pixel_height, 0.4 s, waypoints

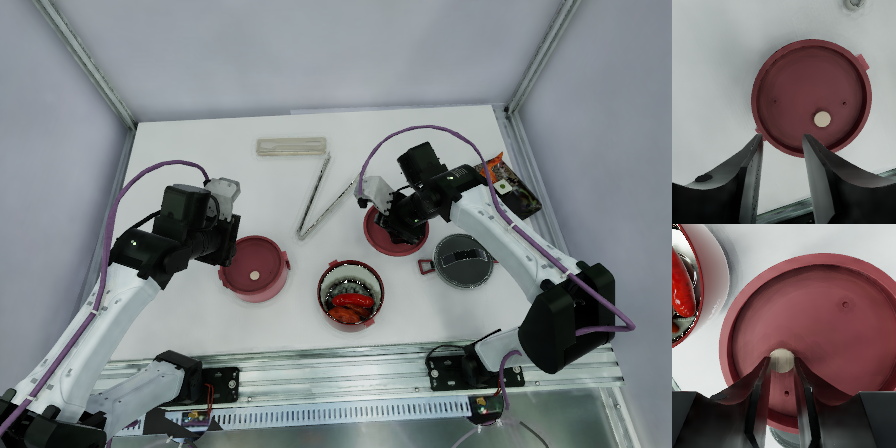R 122 736 365, -45 88 12, 29 2 96, 20. L -234 706 324, 17 81 56, 95 1 -31, 34. Camera 876, -1 88 47, 100 1 0

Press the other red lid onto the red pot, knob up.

R378248195505512505480 L226247169500500500501
